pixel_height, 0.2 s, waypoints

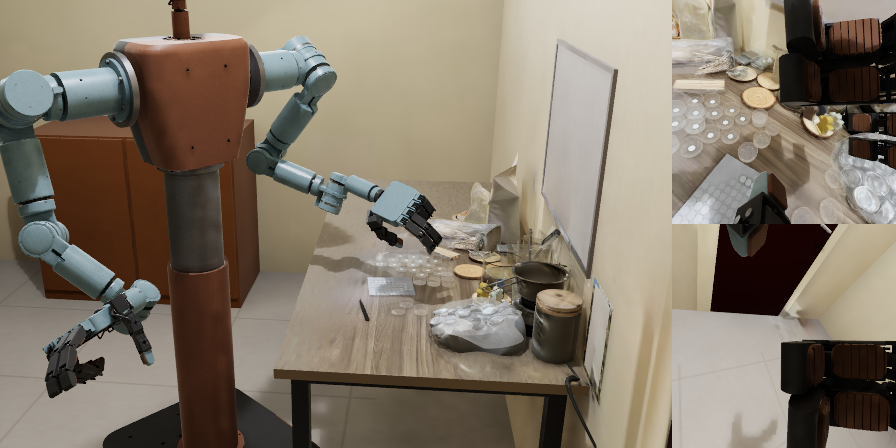R -377 662 1059, 63 70 -34, 57 -11 82, 144, tips -79 -43 124, -125 -203 92, -101 -217 86, -14 -82 62, 5 -92 53. L 206 685 1739, 38 84 39, 85 -15 -51, 83, tips -75 65 114, -91 159 115, -67 171 112, -12 82 61, 8 91 52. Base. Head 49 46. Camera 840, 0 34 94, 100 0 0

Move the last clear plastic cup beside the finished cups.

R116375178500500500499t500500500i499499499 L413241158499500500504t500500500i500500500m500500500r500500500l500500501 B500500500 E499500
